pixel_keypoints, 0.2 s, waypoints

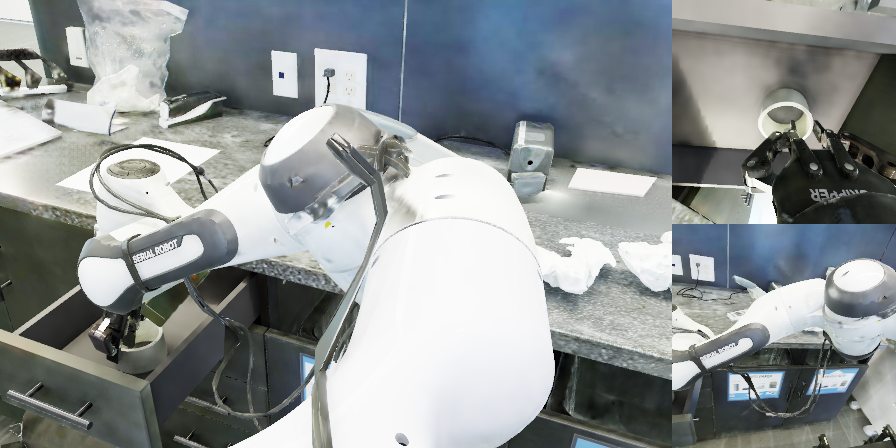R -349 202 1020, -23 80 55, -32 47 -82, 36. Camera 571, 0 -87 -49

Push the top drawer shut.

R280578465289649467271680469
